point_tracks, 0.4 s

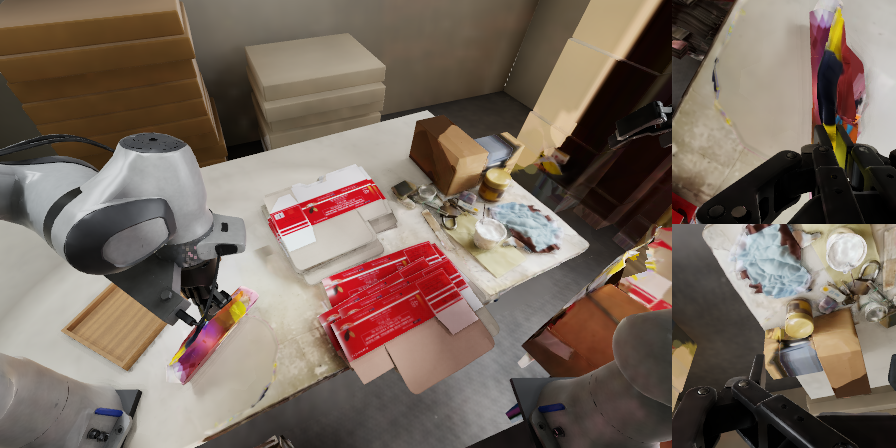R 519 -140 552, -1 23 97, -100 2 -2, 87. L -241 165 597, -7 77 64, -84 -39 37, 9. Camera 720, 0 -66 -75
0: (716.6, 101.4, 0.435)
1: (665.7, 142.7, 0.553)
2: (604.9, 143.7, 0.551)
10: (194.2, 268.6, 0.520)
11: (202.4, 308.0, 0.602)
12: (213.2, 315.7, 0.592)

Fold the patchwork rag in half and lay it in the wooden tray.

10: (176.1, 248.8, 0.533)
11: (188.1, 291.5, 0.612)
12: (195.4, 296.5, 0.605)
